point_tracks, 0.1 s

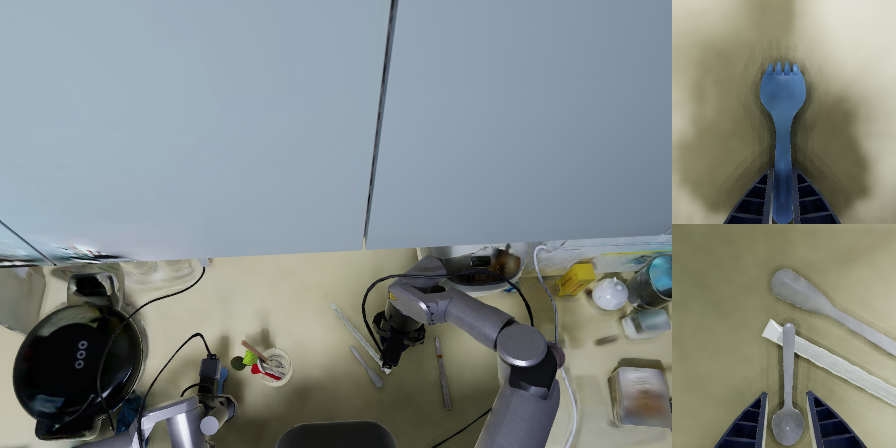R 139 305 1261, -10 66 74, -93 -32 16, 24. L -287 427 1241, 0 12 99, 100 0 1, 11. Camera 1315, 0 -46 -89
0: (401.3, 322.1, 1.172)
1: (400.4, 350.3, 1.258)
2: (383.4, 343.9, 1.265)
10: (205.9, 410.7, 1.122)
11: (224.5, 398.9, 1.241)
12: (211.7, 398.9, 1.240)

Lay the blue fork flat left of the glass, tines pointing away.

0: (401.2, 322.1, 1.172)
1: (400.3, 350.3, 1.258)
2: (383.5, 344.0, 1.265)
10: (206.2, 410.9, 1.122)
11: (227.8, 399.1, 1.241)
12: (209.0, 399.3, 1.241)
